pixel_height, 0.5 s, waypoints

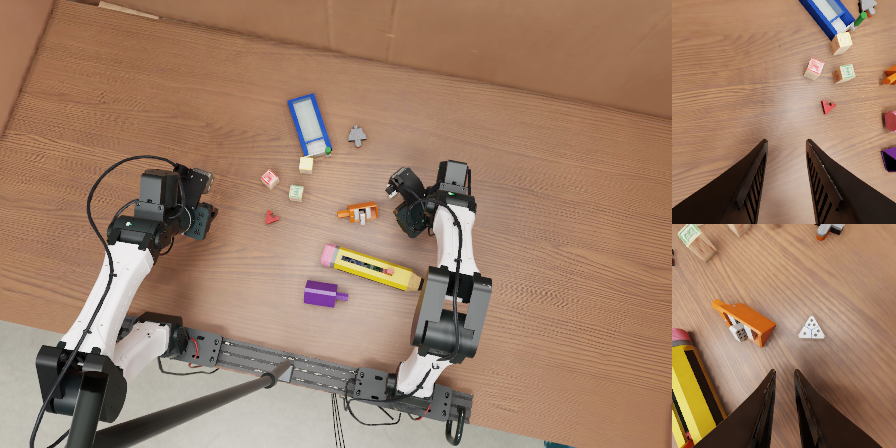R 141 1120 304, -39 88 25, 74 14 66, 20. L -280 1041 286, 24 88 41, 93 -8 -36, 37. Camera 1172, 0 97 24, 100 0 0

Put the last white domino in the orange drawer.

R414195043549450543501 L204210132500500500501
